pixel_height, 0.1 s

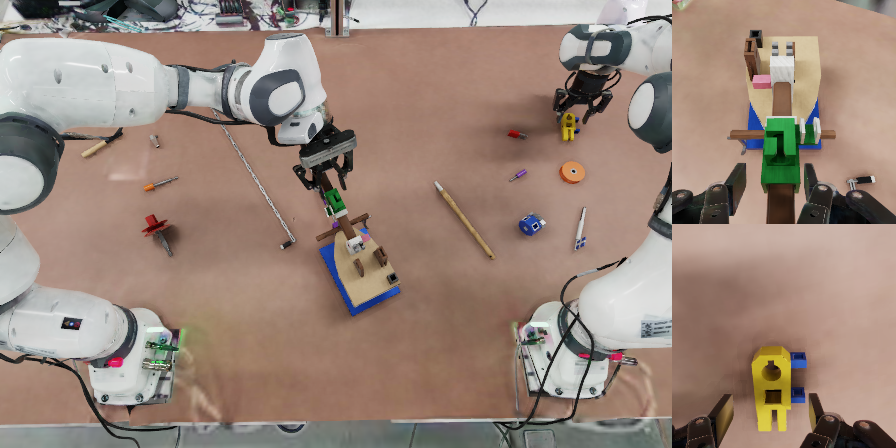R 689 1003 689, 9 95 -29, 98 -14 -16, 63. L -16 847 393, 24 85 -47, -89 0 -45, 48. Camera 1042, -1 94 34, 100 1 0

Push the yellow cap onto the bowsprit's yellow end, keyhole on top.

R570122023501500500499 L326182225499493498499
